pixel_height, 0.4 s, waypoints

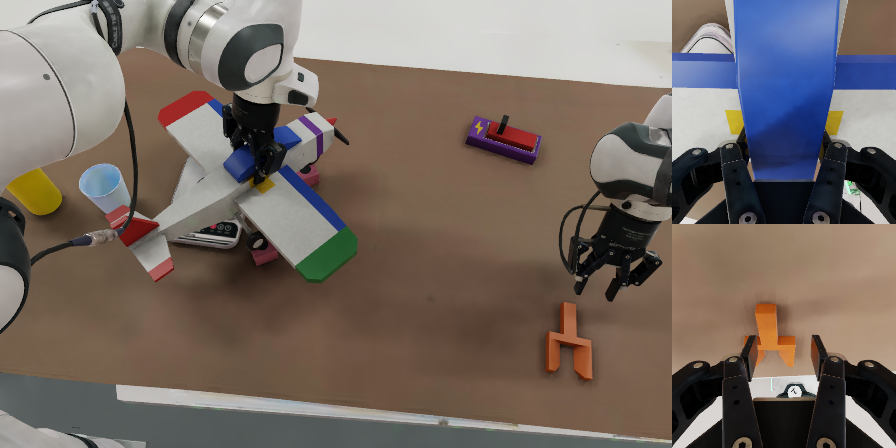R 462 790 319, -11 87 -47, 98 0 -22, 50. L -141 707 511, -21 96 -21, 67 -1 -74, 57. Camera 856, 2 87 49, 100 -2 0

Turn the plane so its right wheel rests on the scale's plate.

R594291066500500500499 L249159169500553502459
